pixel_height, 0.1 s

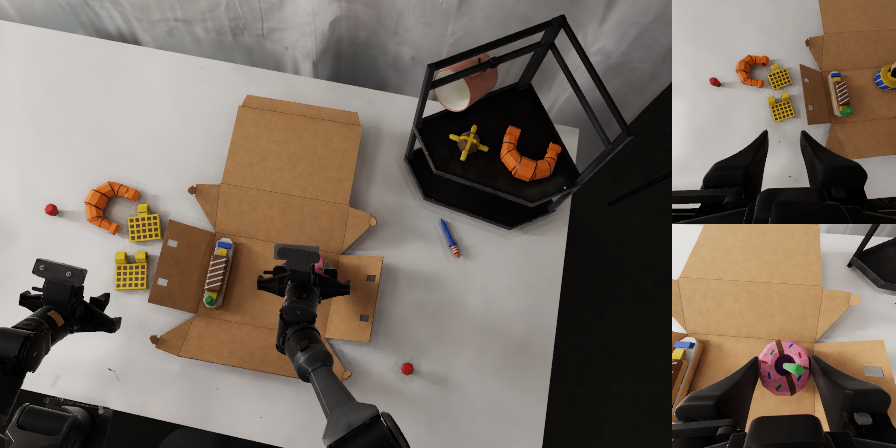R -54 1207 264, 5 78 62, 100 -2 -6, 66. L -416 1110 193, 14 86 48, 96 0 -27, 43. Camera 1272, 0 96 28, 100 0 0

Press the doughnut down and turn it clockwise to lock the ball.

R307263081504499500496 L092296162500500500499
